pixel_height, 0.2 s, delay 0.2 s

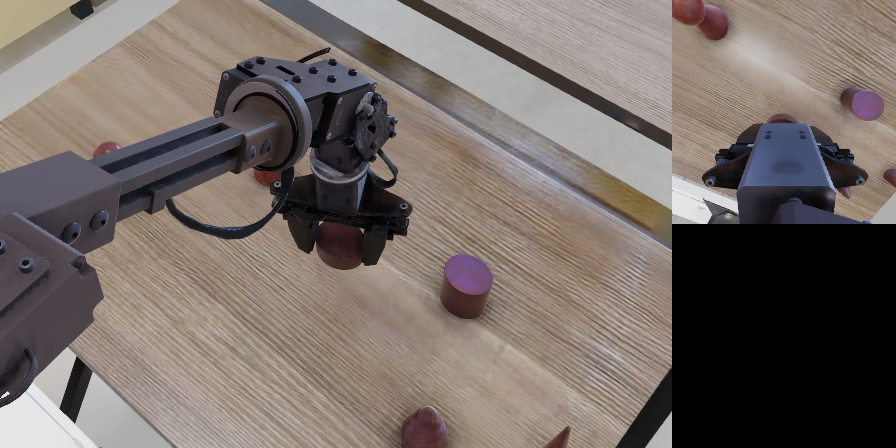R 3 500 344, 1 100 4, 98 0 -22, 38. Camera 586, 0 81 58, 100 0 0

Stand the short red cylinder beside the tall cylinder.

R409263089499509500462
